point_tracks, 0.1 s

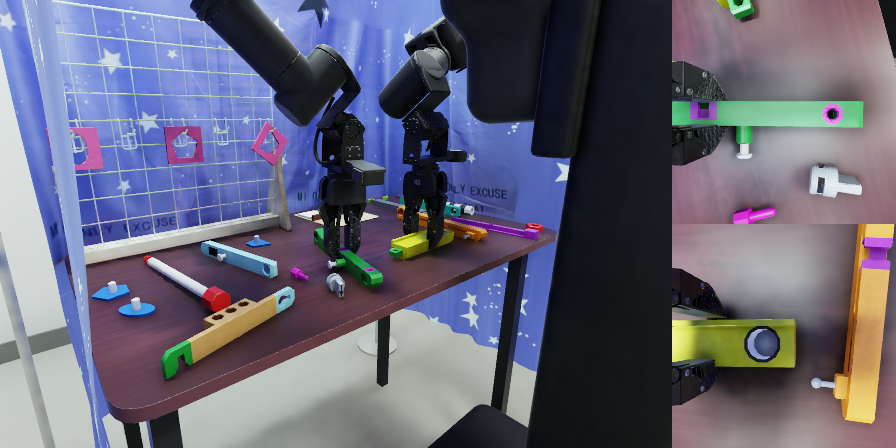R 193 41 833, 1 96 27, 66 20 -73, 41. L 12 62 756, 0 96 27, -92 11 -39, 22. Camera 281, -1 -96 -27
0: (427.2, 188.6, 0.800)
1: (413.0, 239.6, 0.855)
2: (436.0, 246.2, 0.811)
10: (342.3, 195.7, 0.724)
11: (332.5, 256.7, 0.748)
12: (351.8, 253.7, 0.764)

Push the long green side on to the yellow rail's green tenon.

0: (427.4, 185.8, 0.798)
1: (420.6, 239.1, 0.838)
2: (428.2, 241.3, 0.824)
10: (342.7, 193.0, 0.723)
11: (338.0, 253.3, 0.751)
12: (347.2, 251.9, 0.759)
